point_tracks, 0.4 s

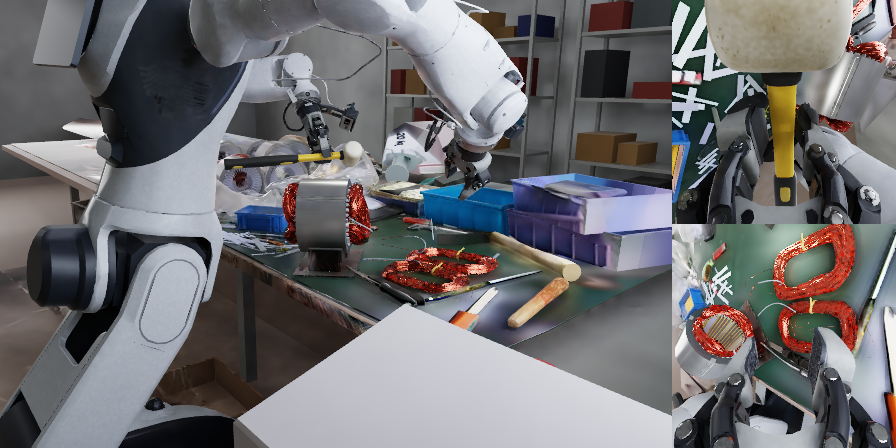R 237 -77 1081, 3 46 89, 62 69 -38, 48. L -25 -170 1436, 33 90 -27, 17 -34 -93, 22. Camera 396, 0 -97 -24
0: (471.9, 146.4, 0.974)
1: (448.2, 171.7, 1.094)
2: (473.1, 195.3, 1.068)
10: (310.9, 116.1, 1.469)
11: (327.3, 152.8, 1.416)
12: (324.7, 160.2, 1.455)

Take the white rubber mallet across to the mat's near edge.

0: (456.9, 135.4, 1.008)
1: (433.3, 152.7, 1.130)
2: (453.3, 179.2, 1.110)
10: (318.9, 111.1, 1.467)
11: (339.7, 144.4, 1.413)
12: (337.8, 149.3, 1.430)
